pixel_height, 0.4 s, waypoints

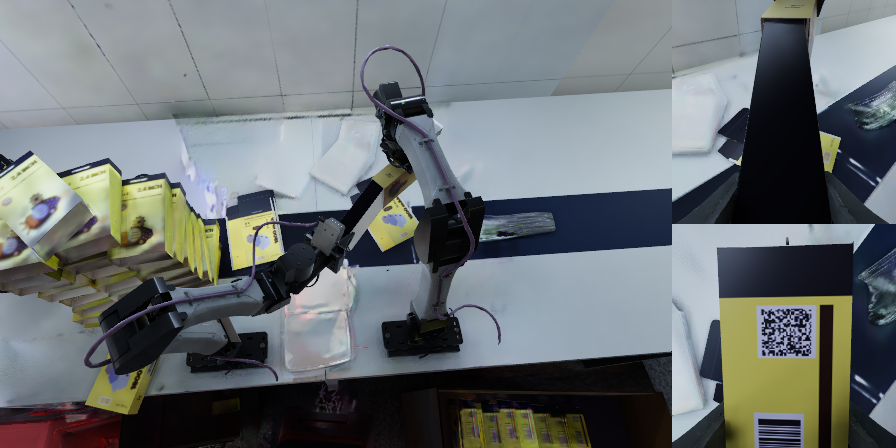R 181 717 552, 33 90 27, 66 -1 -75, 44. L 13 761 371, 62 22 75, 78 -6 -62, 37. Camera 968, -1 89 46, 100 1 0

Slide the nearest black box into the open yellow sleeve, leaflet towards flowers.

R409162249498500501489 L347226214498506504488
